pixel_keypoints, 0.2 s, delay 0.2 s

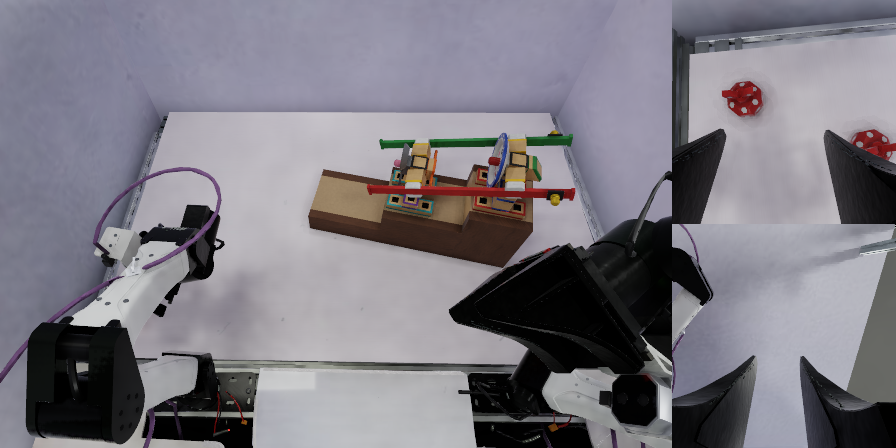R 116 73 318, -83 43 -36, 23 -34 -91, 34. L -375 123 793, -85 20 48, 11 -83 54, 79. Camera 836, -2 -51 -86

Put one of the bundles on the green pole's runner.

R736537500626643506667630493 L345599510310589501300655506
